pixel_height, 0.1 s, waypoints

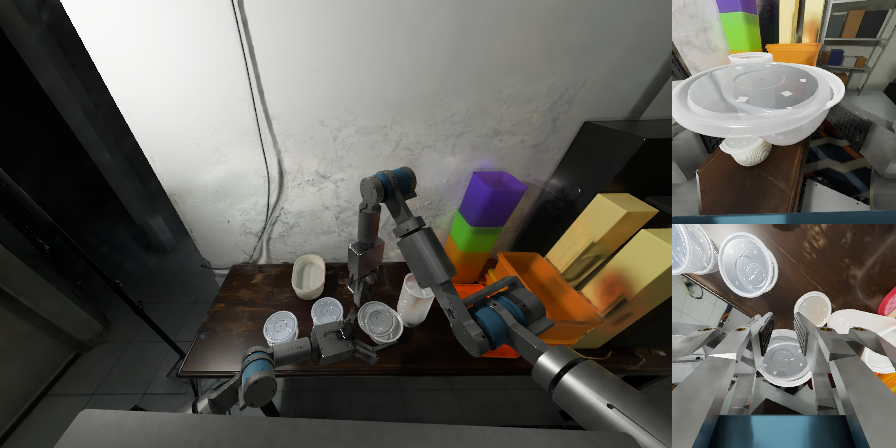R 62 579 403, -1 100 0, 82 1 57, 28. L 130 631 340, 90 26 34, 36 0 -93, 85. Base. Camera 813, -2 60 80, 100 2 0

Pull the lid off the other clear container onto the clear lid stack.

R362298233500500500499 L388327183501500500489 B500500501
